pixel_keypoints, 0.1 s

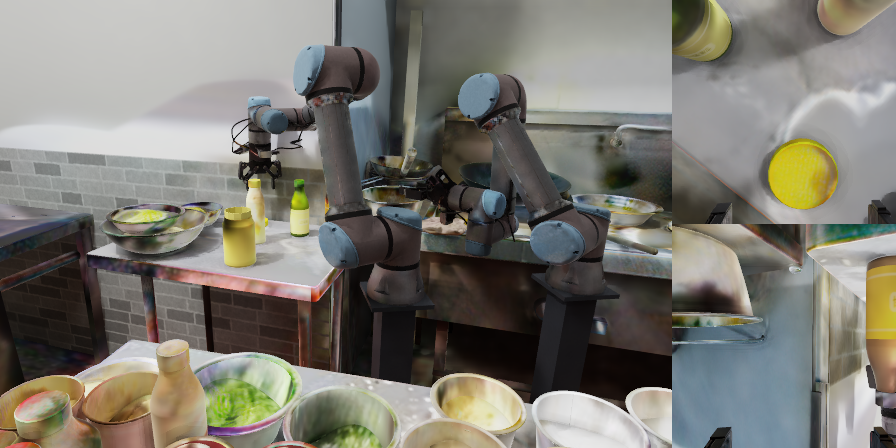R 235 -119 1489, -69 -22 69, -72 19 -66, 88. L -272 -124 1643, -6 91 40, -93 10 -36, 87. Camera 539, 1 -96 -29

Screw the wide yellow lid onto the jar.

L421420518405468518437465518
